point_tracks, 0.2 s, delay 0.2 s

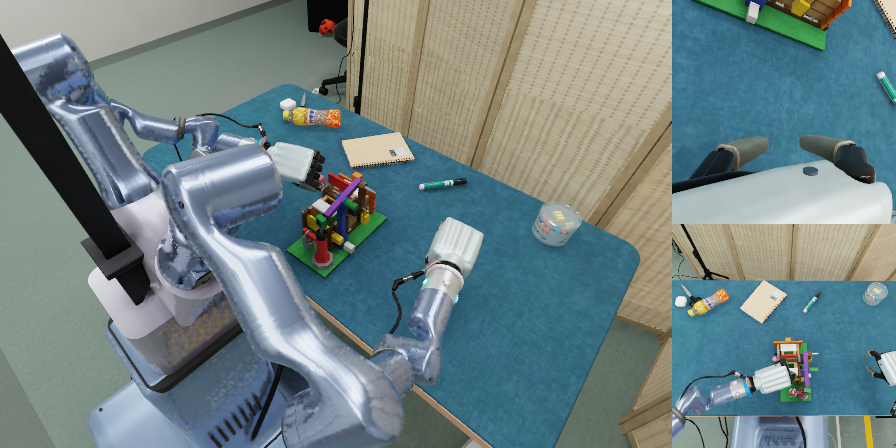R 203 46 795, -16 15 97, 48 -85 21, 27, tips -6 72 133, -4 122 140, -12 86 85, -30 85 81, -49 91 78. L -42 -80 917, 59 51 63, 68 10 -72, 0, tips -8 84 129, -6 110 137, 5 86 86, 23 87 81, 41 93 79. Camera 780, 0 -68 -73
0: (462.0, 239.8, 0.678)
1: (429.3, 256.2, 0.790)
2: (438.8, 236.7, 0.800)
3: (-0.006, 0.072, 0.133)
4: (-0.004, 0.122, 0.140)
5: (-0.012, 0.086, 0.085)
6: (-0.030, 0.085, 0.081)
7: (-0.049, 0.091, 0.078)
10: (284.4, 159.7, 0.841)
11: (321.0, 190.6, 0.910)
12: (315.6, 190.2, 0.924)
13: (-0.008, 0.084, 0.129)
14: (-0.006, 0.110, 0.137)
15: (0.005, 0.086, 0.086)
16: (0.023, 0.087, 0.081)
17: (0.041, 0.093, 0.079)

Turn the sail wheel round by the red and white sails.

0: (462.1, 239.8, 0.678)
1: (429.0, 257.0, 0.790)
2: (439.2, 236.1, 0.801)
4: (-0.004, 0.121, 0.140)
10: (294.7, 149.7, 0.848)
11: (329.3, 181.9, 0.917)
12: (323.1, 182.6, 0.930)
